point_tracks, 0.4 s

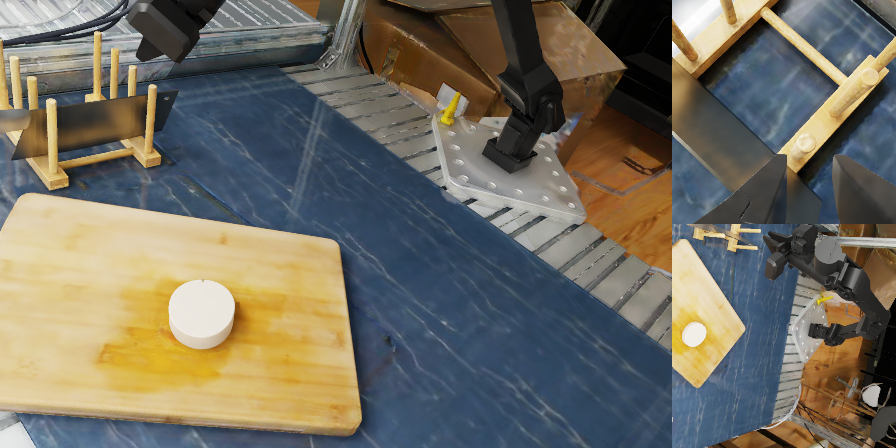R -209 -196 632, -71 51 48, 7 -63 77, 17. Camera 427, 27 -75 -61
0: (214.0, -29.4, 0.575)
1: (143.5, 55.4, 0.618)
2: (154.4, 42.5, 0.647)

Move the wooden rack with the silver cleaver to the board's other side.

0: (192.8, 7.0, 0.600)
1: (127.9, 89.6, 0.642)
2: (141.1, 73.0, 0.676)
